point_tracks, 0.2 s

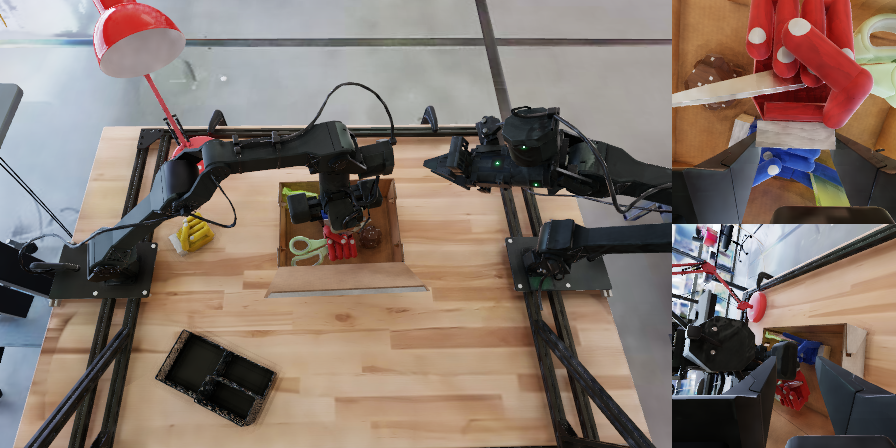R 181 -105 706, -76 -12 64, 61 18 77, 29. L -2 -11 829, 1 51 86, -97 21 -12, 48. Camera 834, 1 -40 -92
0: (500.0, 169.5, 0.630)
1: (427.5, 163.5, 0.687)
2: (438.5, 171.2, 0.725)
10: (334.3, 185.7, 0.726)
11: (319.7, 222.0, 0.825)
12: (350.1, 215.6, 0.832)

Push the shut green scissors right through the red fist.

0: (500.0, 169.5, 0.630)
1: (427.6, 163.5, 0.688)
2: (438.5, 171.2, 0.725)
10: (336.5, 190.3, 0.734)
11: (331.1, 223.5, 0.836)
12: (342.5, 221.9, 0.837)
